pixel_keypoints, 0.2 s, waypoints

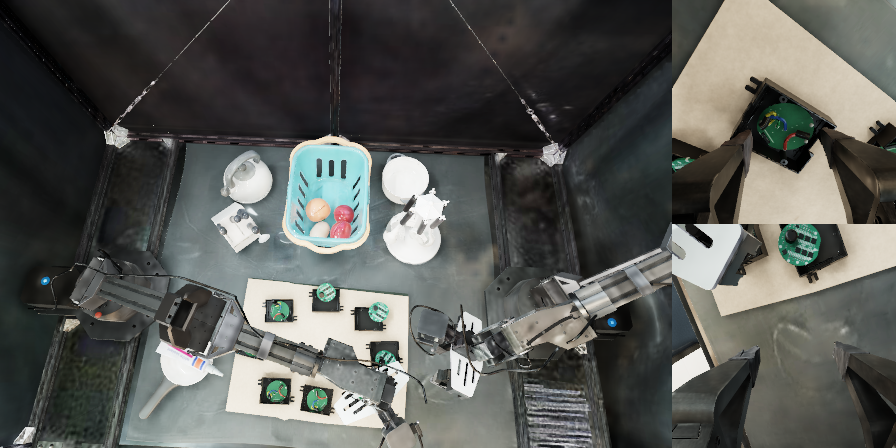R 199 280 800, -39 48 78, 33 -73 61, 53. L 67 356 853, 2 44 90, -84 49 -22, 48. Camera 959, 1 -34 -94

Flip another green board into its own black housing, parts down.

R640689500597739498603683502 L534742479516766480547734482
